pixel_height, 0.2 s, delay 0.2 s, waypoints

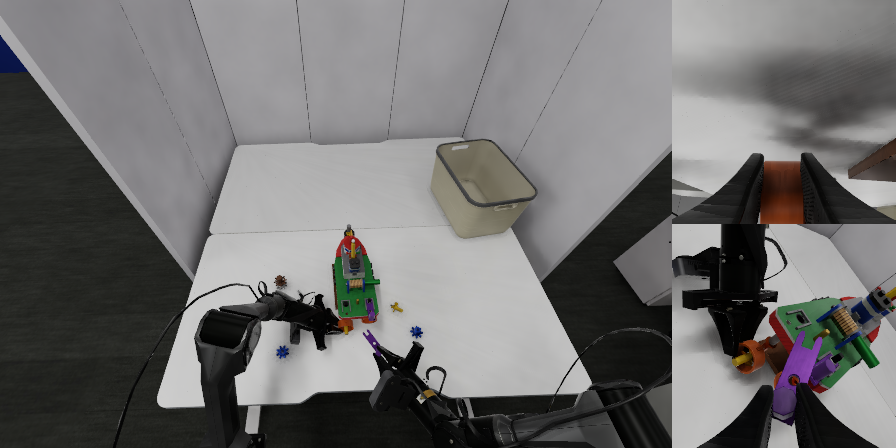R 86 740 224, -49 39 78, 49 -61 62, 14. L -19 894 349, 69 72 1, -8 6 100, 22. Camera 929, -2 76 65, 100 3 0

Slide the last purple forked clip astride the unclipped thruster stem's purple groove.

R380354189500500501486 L337326043502500499478
